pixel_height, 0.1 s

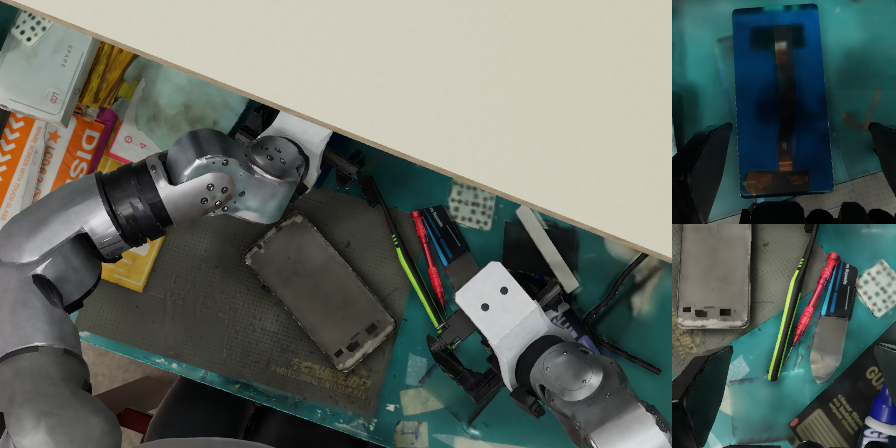R 119 794 45, -38 82 42, 75 2 66, 80. L -16 851 222, 29 84 46, 83 1 -55, 81. Camera 891, 0 99 15, 100 0 0

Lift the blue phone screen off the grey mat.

R470310097500500500501 L320129040500493499501
